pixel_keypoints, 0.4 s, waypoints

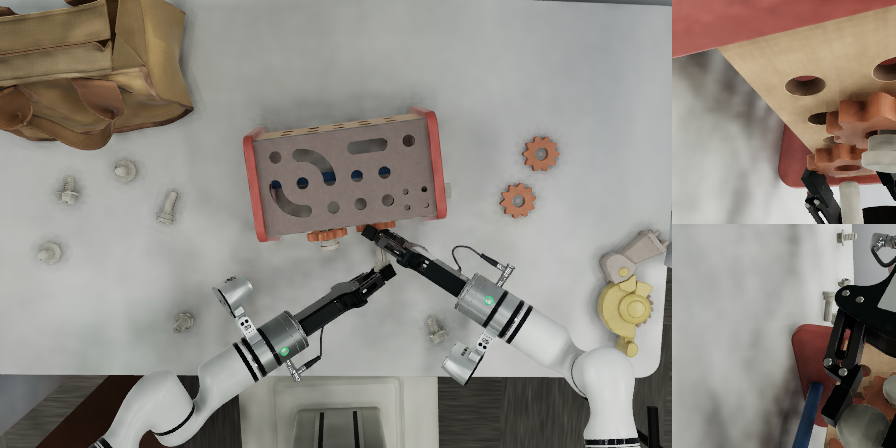R 61 14 780, -80 -52 31, -36 0 -93, 48. L 62 69 778, 82 -49 30, 32 -5 -95, 25. Camera 858, 0 13 -99

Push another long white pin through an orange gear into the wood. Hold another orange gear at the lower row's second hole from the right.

R617585500550515495538516508 L470632500547565508537564493
